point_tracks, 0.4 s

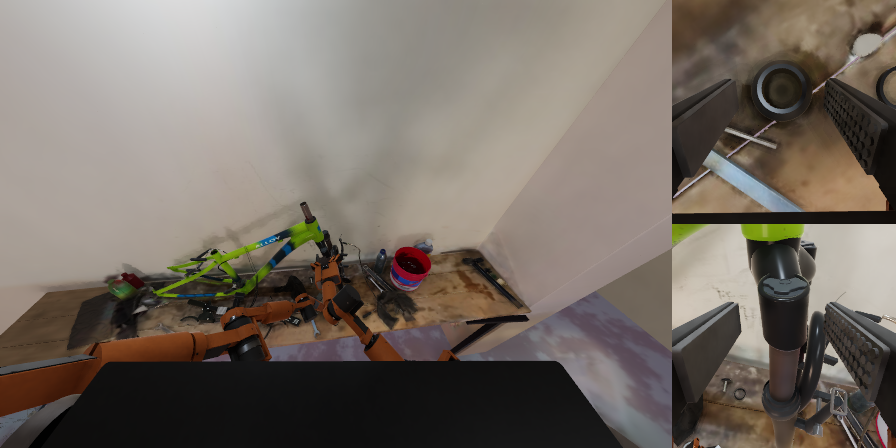R -47 131 808, -11 -34 93, 95 -32 0, 56. L -78 454 1036, 19 48 86, 87 33 -37, 59. Base. Camera 1054, 1 -75 -66
0: (326.9, 270.6, 0.696)
1: (316.7, 257.3, 0.808)
2: (333.4, 251.8, 0.808)
10: (315.7, 303.9, 0.933)
11: (327.8, 309.9, 1.021)
12: (315.9, 302.8, 1.051)
base: (0.000, 0.000, 0.000)

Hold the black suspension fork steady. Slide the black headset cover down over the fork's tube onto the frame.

0: (326.7, 269.8, 0.701)
1: (316.2, 256.8, 0.813)
2: (333.2, 251.1, 0.813)
10: (315.4, 306.1, 0.936)
11: (328.7, 309.5, 1.029)
12: (316.4, 302.7, 1.058)
